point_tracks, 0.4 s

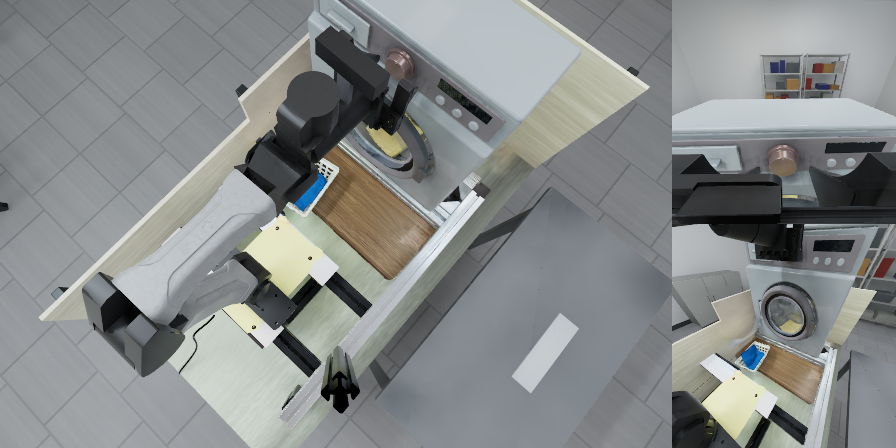R 86 -222 576, 69 -69 22, 73 67 -15, 74. Camera 928, 0 -22 -98
0: (338.9, 128.3, 0.550)
1: (370.0, 59.2, 0.584)
2: (416.3, 97.0, 0.569)

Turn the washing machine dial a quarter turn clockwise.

0: (339.3, 126.0, 0.543)
1: (369.4, 53.1, 0.572)
2: (417.6, 90.8, 0.558)
